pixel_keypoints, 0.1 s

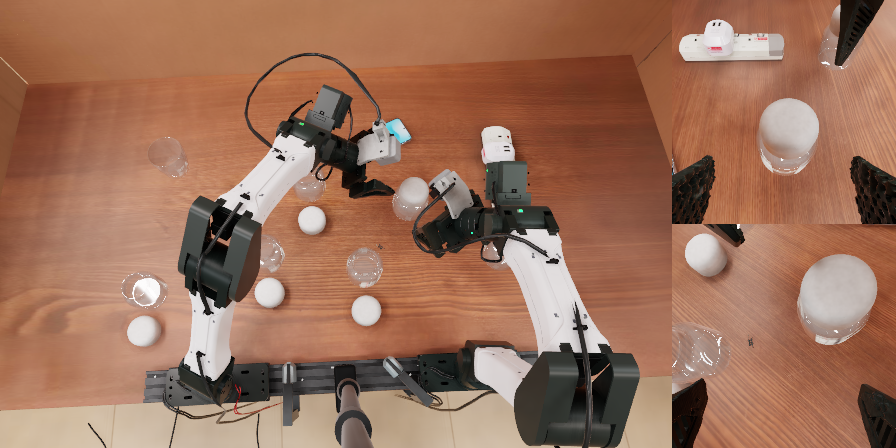R 192 -3 839, -46 -3 89, 76 -54 37, 91. L 104 -102 861, 82 25 51, -7 94 -35, 78. Camera 930, -1 -33 -94

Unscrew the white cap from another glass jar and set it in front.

R664466528592492498618425499 L505394500553454501554394498
